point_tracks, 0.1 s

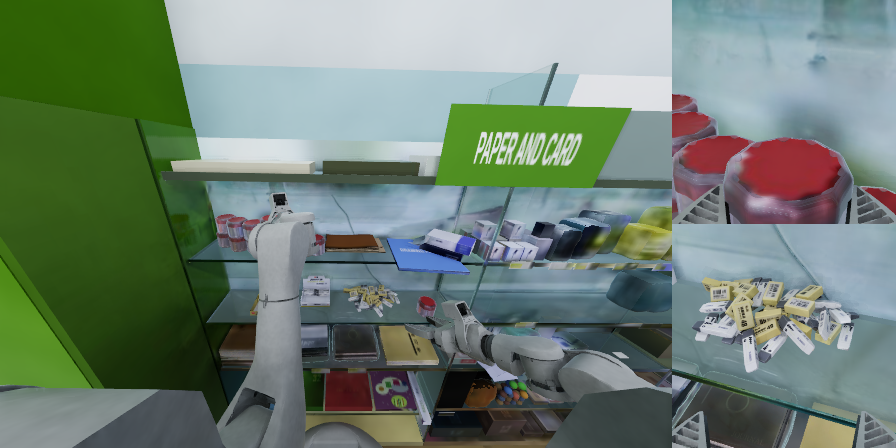R 293 351 665, -29 26 92, 94 -11 33, 87. L -229 2 672, -47 -5 88, 88 -16 45, 70. Base. Camera 675, 2 -93 -35
0: (447.3, 332.5, 0.555)
1: (406.6, 327.6, 0.648)
2: (430.5, 319.1, 0.683)
10: (278.7, 226.6, 0.566)
11: (284.7, 222.6, 0.692)
12: (258.7, 226.8, 0.651)
base: (0.000, 0.000, 0.000)

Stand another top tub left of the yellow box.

0: (447.3, 332.5, 0.555)
1: (406.4, 327.7, 0.647)
2: (430.6, 319.0, 0.683)
10: (272.0, 232.4, 0.537)
11: (282.7, 225.8, 0.663)
12: (256.4, 229.3, 0.632)
